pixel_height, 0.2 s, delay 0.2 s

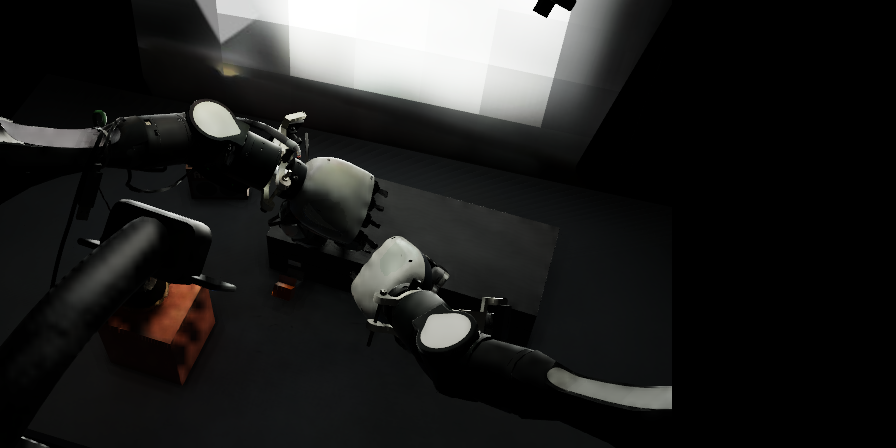R 103 856 547, -7 100 -1, -41 -2 91, 8, tips -48 -88 63, -48 -53 67, -30 -74 2, -42 -74 -12, -52 -71 -29. L -7 857 676, 0 99 10, 98 2 -20, 8, tips 12 -86 74, 12 -51 75, 18 -73 14, 36 -72 5, 55 -70 -2. Camera 938, 0 77 64, 100 0 0

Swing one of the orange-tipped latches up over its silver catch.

R449344071489466498497t500500500i500500500 L328246074499501502498t500500500i500500500
